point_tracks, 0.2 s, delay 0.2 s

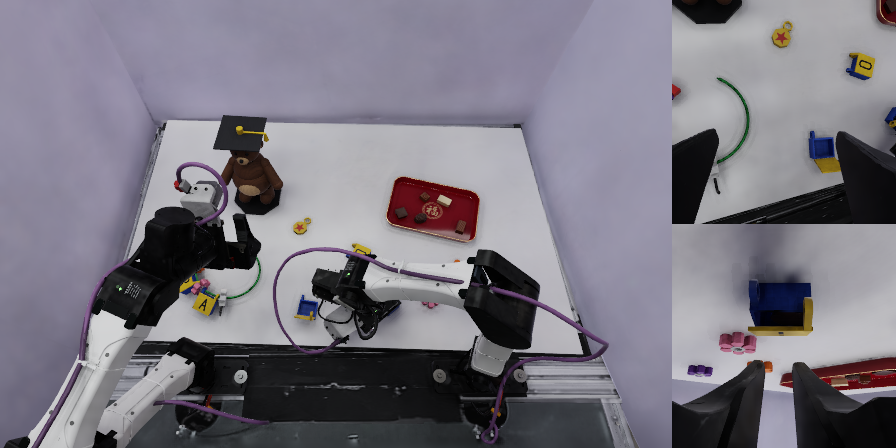R 120 169 931, 26 32 91, -61 -68 41, 18. L -196 35 793, 32 -38 87, 95 6 -32, 87. Camera 949, 0 -52 -86
0: (380.4, 289.1, 0.822)
1: (394.3, 304.4, 0.924)
2: (383.2, 291.7, 0.939)
10: (197.6, 271.8, 0.689)
11: (259.8, 243.9, 0.776)
12: (212.1, 239.7, 0.811)

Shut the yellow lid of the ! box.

0: (380.1, 289.0, 0.822)
1: (393.4, 304.4, 0.924)
2: (382.3, 291.8, 0.940)
10: (197.6, 271.7, 0.689)
11: (259.8, 243.8, 0.776)
12: (212.0, 239.6, 0.810)
